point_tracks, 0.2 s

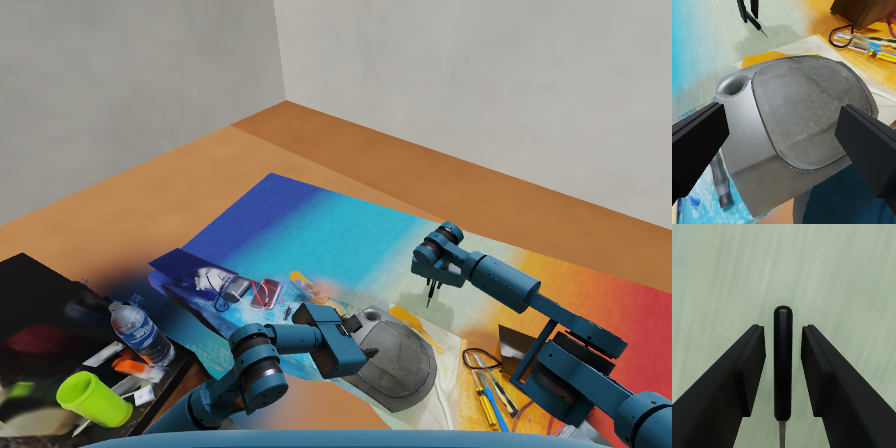R 293 174 953, 14 52 85, 91 27 -31, 23. L 56 249 699, 63 25 73, 50 58 -64, 71. Base. Camera 800, -2 -73 -68
0: (439.7, 266.0, 0.852)
1: (426.9, 280.0, 0.960)
2: (441.6, 284.7, 0.947)
10: (325.3, 338.6, 0.612)
11: (373.6, 355.7, 0.670)
12: (350.4, 321.8, 0.729)
base: (0.000, 0.000, 0.000)

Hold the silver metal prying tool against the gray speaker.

0: (439.7, 265.9, 0.852)
1: (426.7, 279.8, 0.960)
2: (441.9, 284.7, 0.946)
10: (325.3, 338.6, 0.612)
11: (373.7, 355.7, 0.670)
12: (350.3, 321.6, 0.729)
